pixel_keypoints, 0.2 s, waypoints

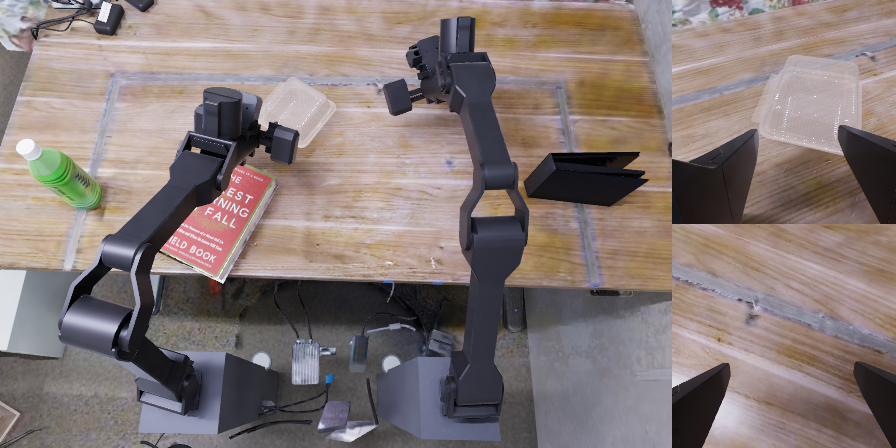R 173 -282 939, -18 -26 95, 94 -34 8, 85. L -143 -193 866, 22 -50 84, 95 29 -8, 53. Camera 882, 0 -35 -94

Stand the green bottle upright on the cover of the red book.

R606293500559309500607283500 L375416491417377492373367487
